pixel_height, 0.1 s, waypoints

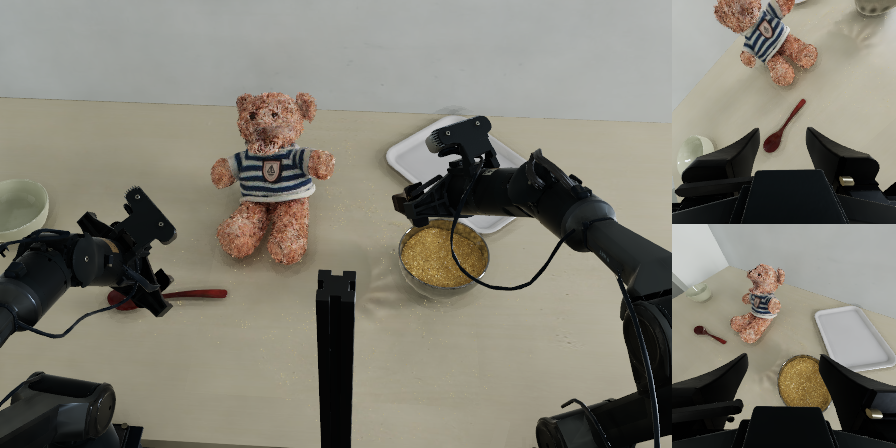R 127 737 718, -46 64 62, 85 12 51, 93. L -254 800 641, 19 78 59, 66 34 -67, 59. Camera 952, 0 75 67, 100 0 0

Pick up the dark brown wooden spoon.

R383171184493477505494 L164262122472534520487
